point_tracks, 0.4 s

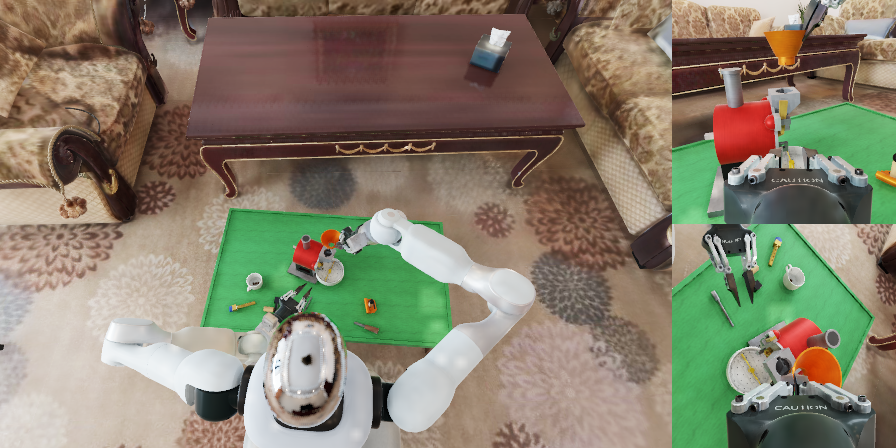R 2 79 1294, -48 25 84, -48 -88 -1, 4. L -103 231 1354, 54 -54 65, 82 52 -24, 25. Camera 1651, 2 -51 -86
0: (354.5, 239.3, 1.193)
1: (338.2, 249.5, 1.294)
2: (335.0, 243.6, 1.294)
10: (287.4, 309.7, 1.276)
11: (312.8, 290.7, 1.349)
12: (302.9, 283.7, 1.359)

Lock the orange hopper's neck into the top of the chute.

0: (351.1, 243.1, 1.210)
1: (334.8, 253.1, 1.309)
2: (331.9, 248.2, 1.309)
10: (287.3, 309.7, 1.276)
11: (312.8, 290.7, 1.349)
12: (302.9, 283.7, 1.360)
